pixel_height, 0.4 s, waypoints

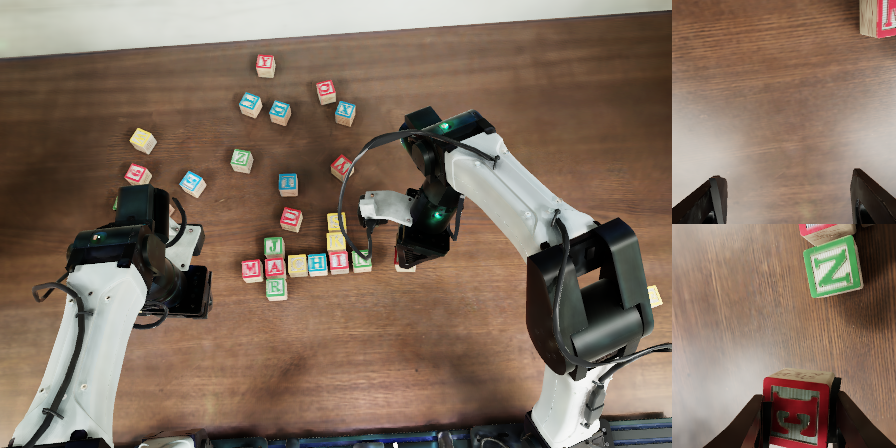R 77 817 243, -26 90 -34, 12 38 92, 31. L -247 796 166, 1 100 -1, 100 -1 -4, 60. Camera 902, -3 94 34, 100 4 0

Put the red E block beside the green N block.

R406258094505476522469 L188303105500500500500
